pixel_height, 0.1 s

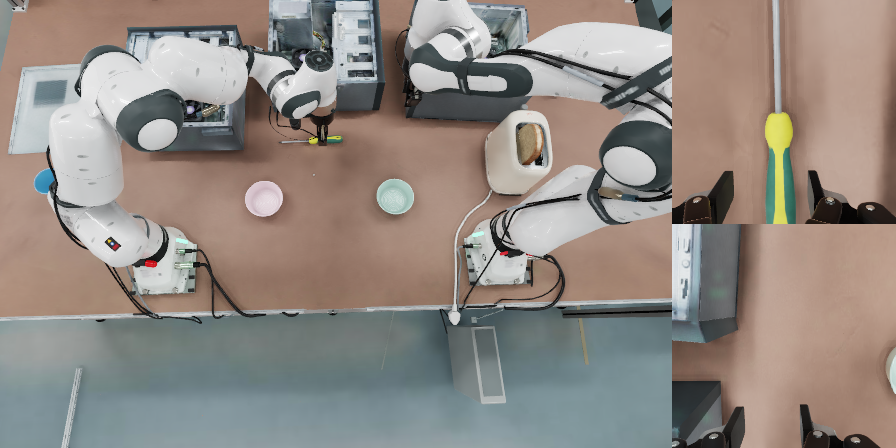R 214 907 623, 0 100 -1, 5 -1 -100, 44. L -34 1096 601, -1 100 -2, -3 2 100, 57. Camera 1144, 1 97 26, 100 -1 0

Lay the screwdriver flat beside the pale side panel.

R410098241501500499501 L324137036502498499499
